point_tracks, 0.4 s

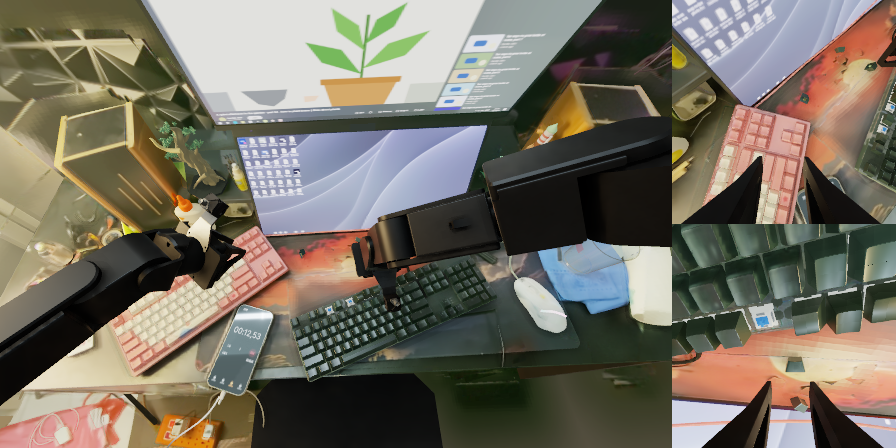R 83 88 656, -2 32 95, -98 17 -8, 28. L -187 46 548, 42 -3 91, 77 54 -33, 31. Base. Camera 655, -1 -51 -86
0: (383.3, 251.2, 0.543)
1: (384.5, 261.9, 0.658)
2: (363.2, 266.0, 0.654)
10: (174.5, 257.6, 0.439)
11: (243.2, 256.9, 0.539)
12: (224.9, 241.0, 0.556)
base: (0.000, 0.000, 0.000)

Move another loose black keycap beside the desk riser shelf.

0: (382.1, 250.6, 0.544)
1: (384.0, 261.2, 0.660)
2: (361.7, 265.5, 0.656)
10: (174.5, 257.7, 0.439)
11: (243.5, 257.3, 0.539)
12: (224.7, 240.8, 0.557)
